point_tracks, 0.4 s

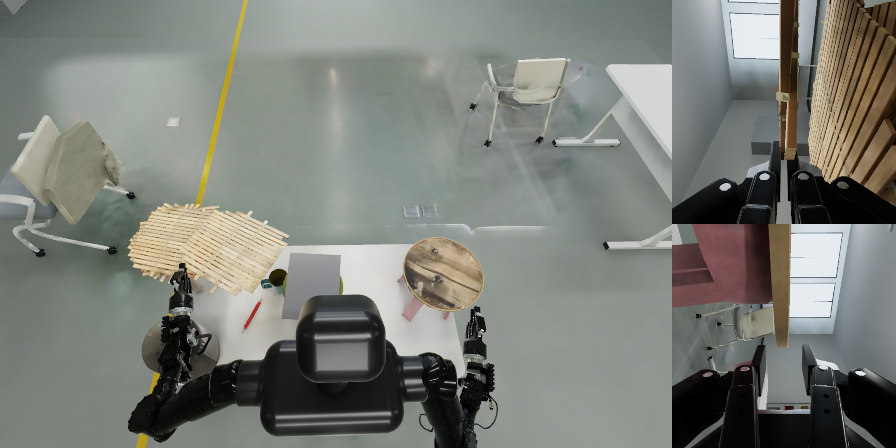R 505 316 1201, 23 -83 51, 2 -52 -85, 31. L -541 152 1172, -20 -84 51, 2 51 86, 7. Camera 1431, 2 -52 -85
0: (474.9, 344.9, 1.140)
1: (472.9, 313.4, 1.223)
2: (478.2, 309.2, 1.179)
10: (181.6, 299.4, 1.111)
11: (184.6, 268.5, 1.184)
12: (181.4, 265.4, 1.160)

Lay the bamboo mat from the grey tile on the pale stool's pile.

0: (474.8, 344.9, 1.140)
1: (472.8, 313.5, 1.224)
2: (478.2, 309.1, 1.179)
10: (167.9, 300.6, 1.110)
11: (165.5, 270.5, 1.177)
12: (163.0, 268.3, 1.159)
